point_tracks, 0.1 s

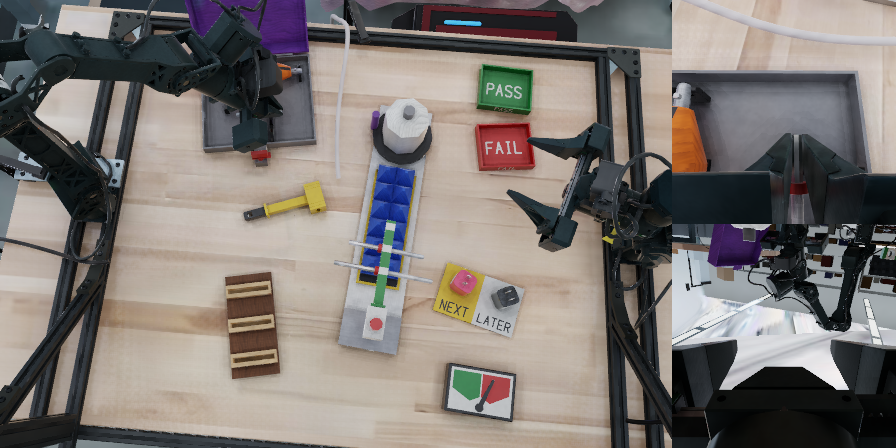R 272 -80 822, -92 -39 7, -40 90 -17, 80. L -106 -201 1011, 58 17 80, 9 96 -26, 6. Camera 964, 0 -26 -97
0: (604.3, 200.9, 0.814)
1: (536.9, 138.0, 0.830)
2: (513.1, 199.5, 0.814)
10: (226.4, 85.8, 0.915)
11: (276.2, 117.2, 1.007)
12: (275.4, 103.8, 1.014)

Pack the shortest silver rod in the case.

0: (604.2, 201.0, 0.814)
1: (536.7, 138.2, 0.830)
2: (513.1, 199.7, 0.814)
10: (227.0, 87.1, 0.918)
11: (276.4, 116.6, 1.012)
12: (275.7, 106.3, 1.017)
